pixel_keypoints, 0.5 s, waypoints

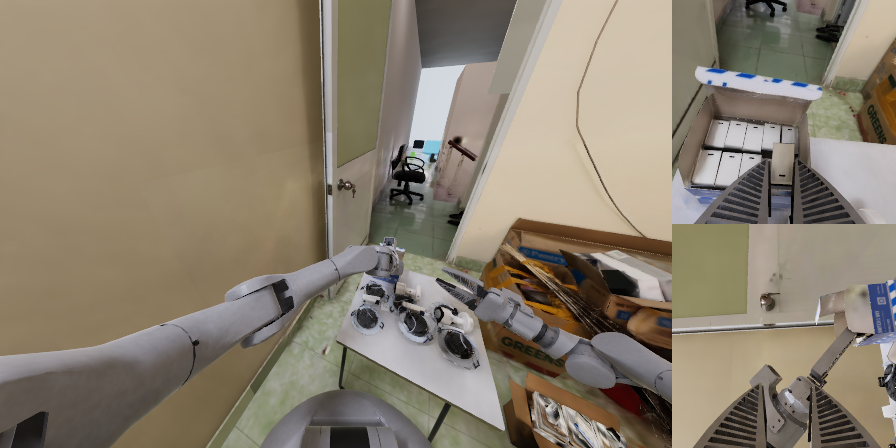R 365 177 637, -70 -44 56, -13 85 51, 43. L 258 186 830, 41 25 88, 90 6 -44, 21. Base. Camera 687, -1 -86 -50

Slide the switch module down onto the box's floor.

R647613500612566496602588504 L554561512561566513554564506 B500500500
